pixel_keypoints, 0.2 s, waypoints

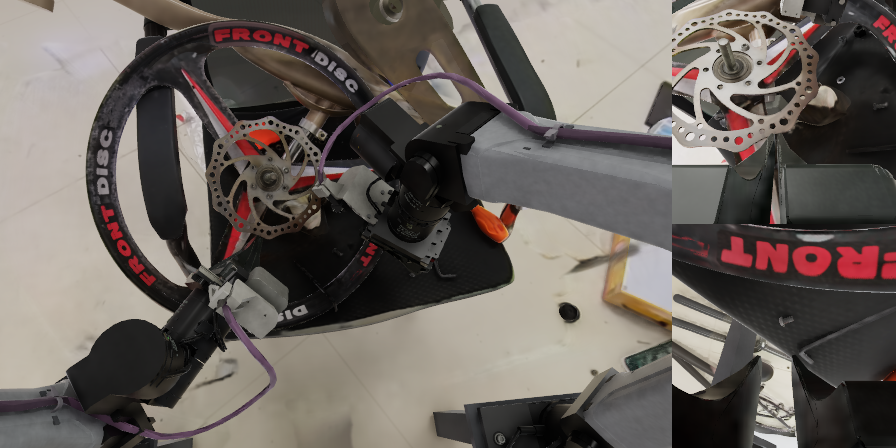R 113 53 560, -11 43 90, 47 -77 42, 22. L -102 25 492, 51 -74 43, 70 65 29, 2. Camera 1044, 5 -42 -90

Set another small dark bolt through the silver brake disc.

R607524460575573489594535475 L357651500428540501413519499
